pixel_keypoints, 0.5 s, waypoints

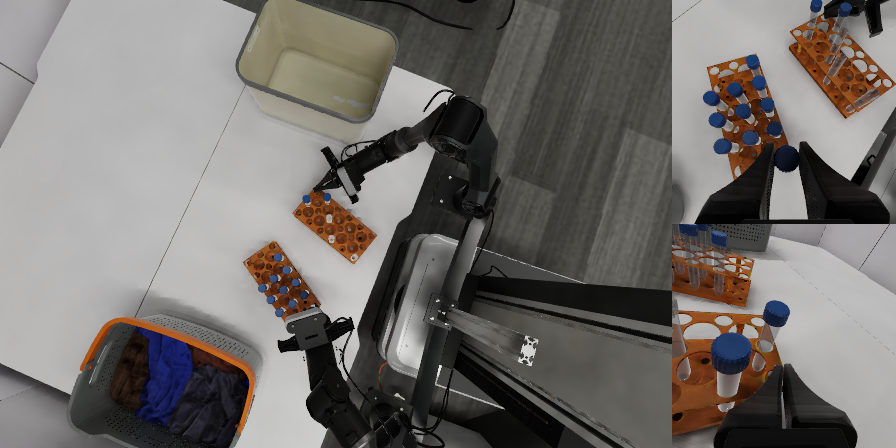R -47 -98 981, -84 43 34, -51 -84 -19, 0. L -55 200 831, -19 -47 86, 96 -29 6, 20. Camera 1033, 1 -12 -99

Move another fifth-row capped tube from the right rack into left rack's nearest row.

R522415507486452510483442510 L484688516482626513470632514
